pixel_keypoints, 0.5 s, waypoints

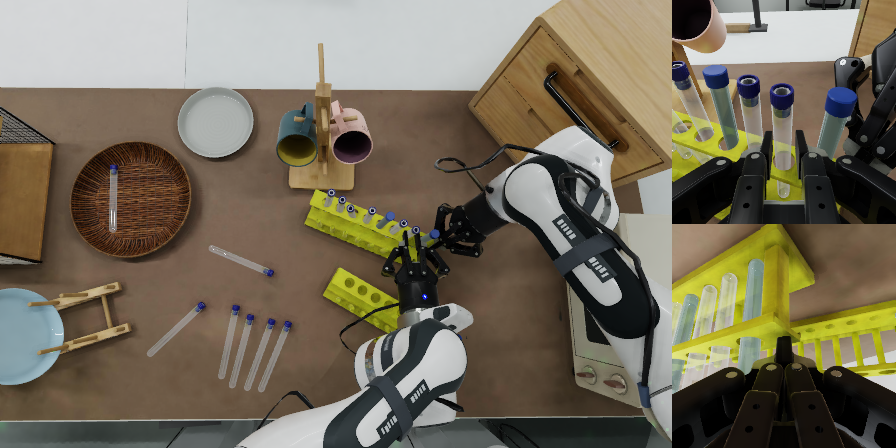R 209 49 801, -55 51 66, 59 80 -12, 0. L 157 29 786, 1 -84 55, 100 3 3, 22. Camera 897, 2 -16 -99

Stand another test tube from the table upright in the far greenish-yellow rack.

R640494516593531515597539516 L581621460584537463566536463
